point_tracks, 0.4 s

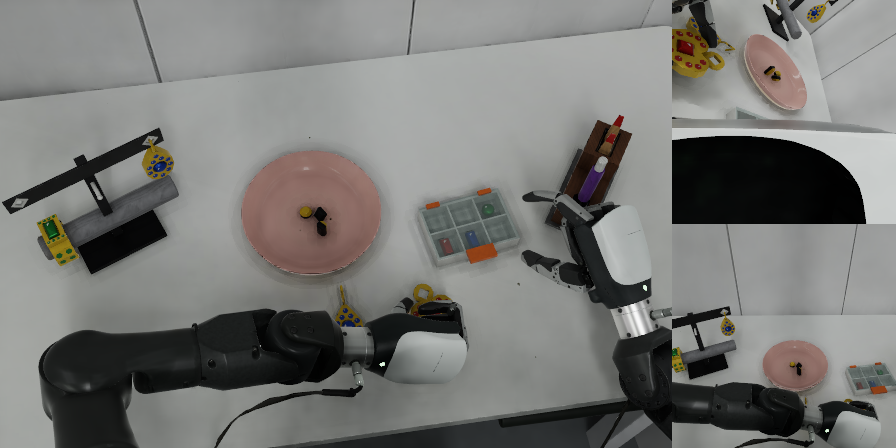R 249 7 1070, -91 -10 40, -5 -94 -35, 68, tips -63 108 176, -56 198 166, -41 122 106, -58 127 97, -85 124 93. L 127 122 1109, 23 -45 86, 92 39 -5, 60, tips -4 112 189, -5 192 182, 5 124 115, 23 129 113, 45 130 116. Camera 1093, 0 -46 -89
0: (629.0, 239.4, 1.022)
1: (529.4, 261.3, 1.085)
2: (531.4, 197.2, 1.054)
3: (-0.063, 0.108, 0.176)
4: (-0.056, 0.198, 0.166)
5: (-0.041, 0.122, 0.106)
6: (-0.058, 0.127, 0.097)
7: (-0.085, 0.124, 0.093)
10: (418.4, 370.7, 1.006)
11: (459.8, 328.0, 1.107)
12: (404.2, 304.5, 1.111)
13: (-0.004, 0.112, 0.189)
14: (-0.005, 0.192, 0.182)
15: (0.005, 0.124, 0.115)
16: (0.023, 0.129, 0.113)
17: (0.045, 0.130, 0.116)

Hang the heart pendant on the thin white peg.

0: (628.9, 239.5, 1.022)
1: (529.3, 262.9, 1.086)
2: (531.4, 195.5, 1.054)
3: (-0.063, 0.109, 0.176)
10: (386.3, 367.8, 0.999)
11: (413.8, 309.9, 1.099)
12: (371.7, 292.1, 1.089)
13: (-0.004, 0.111, 0.189)
